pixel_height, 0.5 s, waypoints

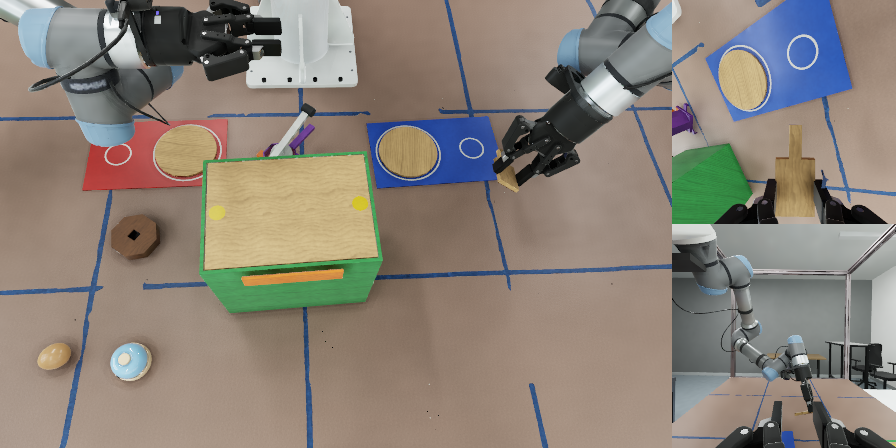R -67 444 485, 100 0 5, 5 -1 -100, 36. L 344 660 410, -45 87 -22, 88 39 -26, 43. Camera 810, 4 91 41, 100 -4 0

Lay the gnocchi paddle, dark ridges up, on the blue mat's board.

R283036367500499499501 L411115237552439568460
